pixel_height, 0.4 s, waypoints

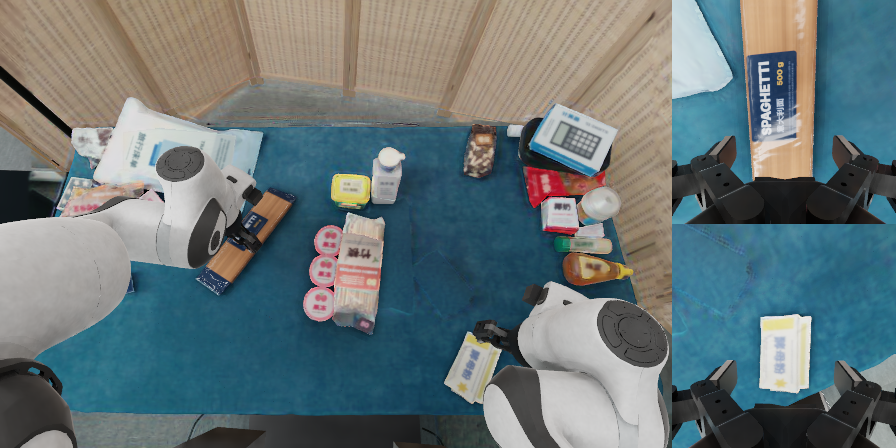R 310 741 37, 0 100 0, 88 0 -47, 85. L -224 811 281, 1 100 -1, 83 -1 -56, 85. Camera 879, 0 93 36, 100 0 0

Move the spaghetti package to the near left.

R504349137500500500500 L239236058501499501500
